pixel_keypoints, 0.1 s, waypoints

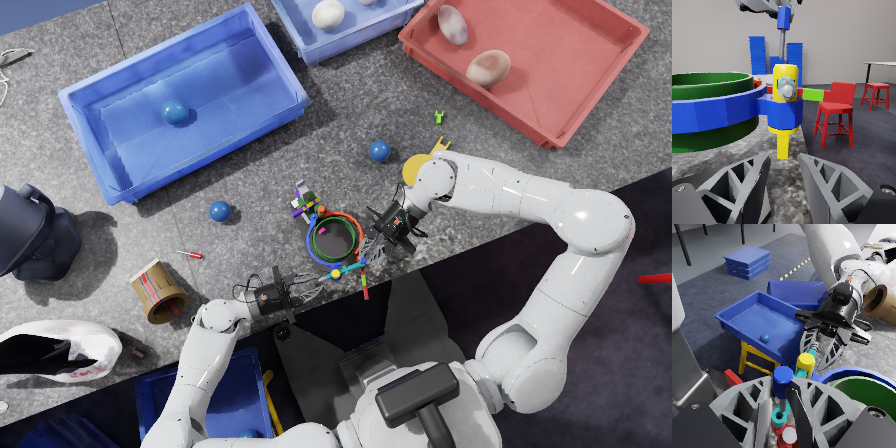R 73 77 1028, -59 72 37, -74 -66 12, 13. L -49 152 1128, 93 -30 22, 34 92 -21, 20. Camera 1257, 0 -24 -97

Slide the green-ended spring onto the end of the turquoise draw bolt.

R563497510534555510527546508 L438611500485600500479574501
